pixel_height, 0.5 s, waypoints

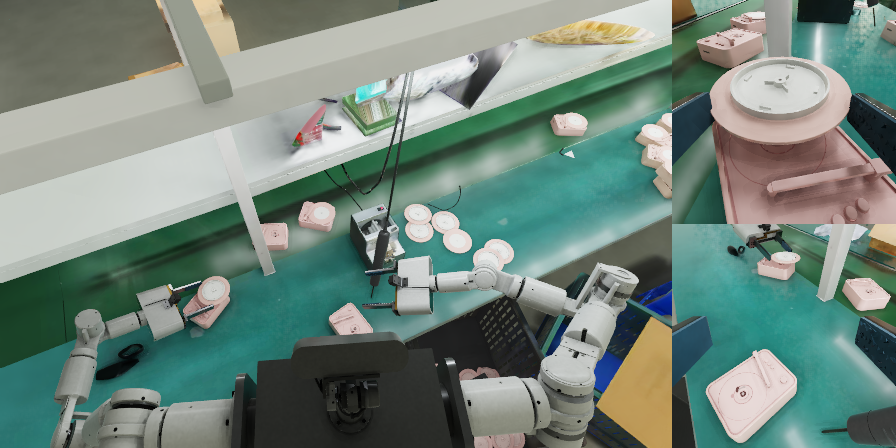R 82 1047 474, -91 41 10, 11 -1 99, 94. L -445 1182 515, 78 34 53, 56 0 -83, 88. Camera 1254, -1 83 56, 100 1 0

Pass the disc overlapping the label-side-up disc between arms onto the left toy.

R369289207500500500501 L205297065500500501506
